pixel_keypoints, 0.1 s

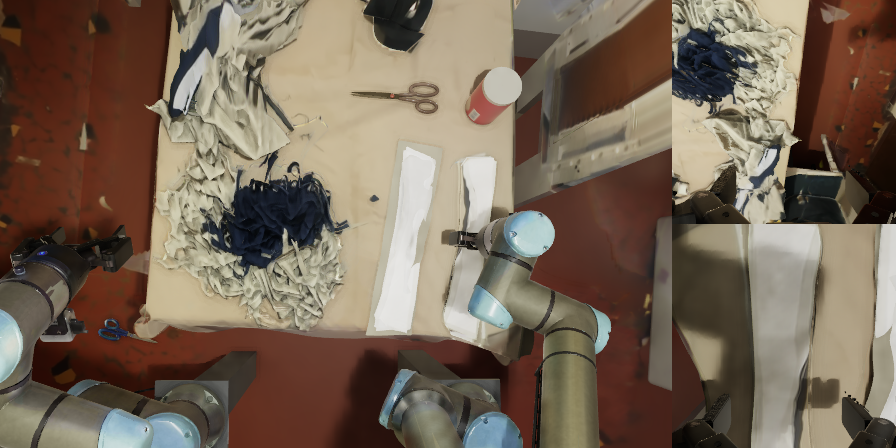R 307 46 1210, -2 10 100, -99 -14 -1, 88. L -368 12 851, -1 -40 92, -100 1 -1, 87. Camera 2080, 2 -10 -100

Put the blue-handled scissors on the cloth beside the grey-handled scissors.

R668522443675534449624523449
